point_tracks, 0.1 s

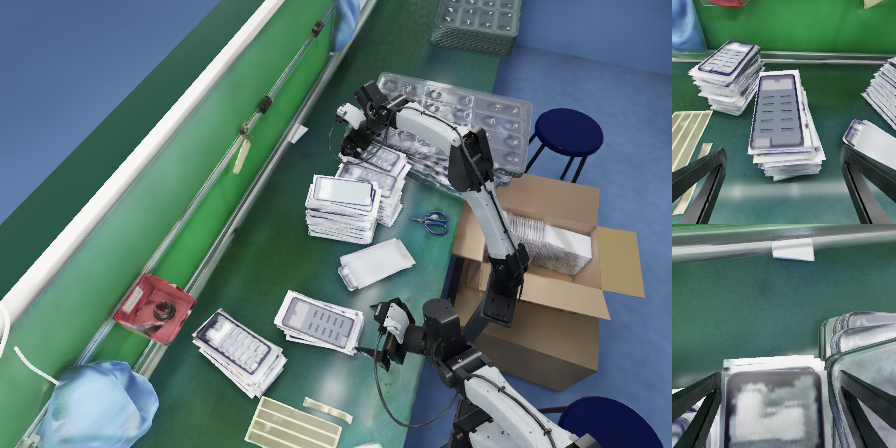R 50 -253 1314, -43 18 88, 52 -75 41, 97. L 72 232 949, -84 -7 53, 37 -80 48, 97. Camera 1075, 0 -56 -83
0: (372.2, 126.7, 1.208)
1: (342.5, 154.6, 1.290)
2: (361.8, 128.8, 1.338)
10: (419.9, 340.4, 0.885)
11: (376.9, 305.4, 0.977)
12: (359.4, 353.8, 0.921)

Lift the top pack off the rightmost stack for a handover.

0: (372.2, 128.2, 1.209)
1: (342.8, 156.4, 1.292)
2: (362.3, 130.4, 1.340)
10: (423.6, 339.0, 0.875)
11: (379.6, 305.0, 0.969)
12: (362.9, 354.5, 0.911)
